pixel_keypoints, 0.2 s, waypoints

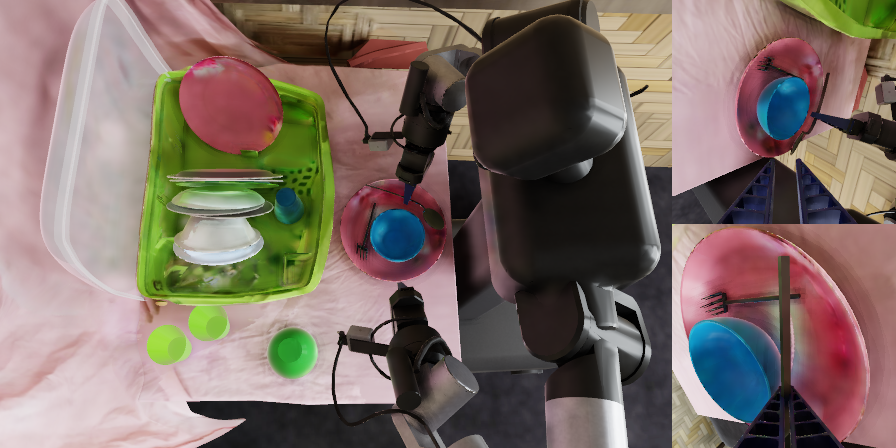R 151 -53 1267, -21 73 65, 37 -56 74, 6. L 118 122 1087, -12 -46 88, -12 -87 -47, 19. Camera 1261, 0 -28 -96

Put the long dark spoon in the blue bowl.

R585402509567472511569466507 L579659500563584499564614501
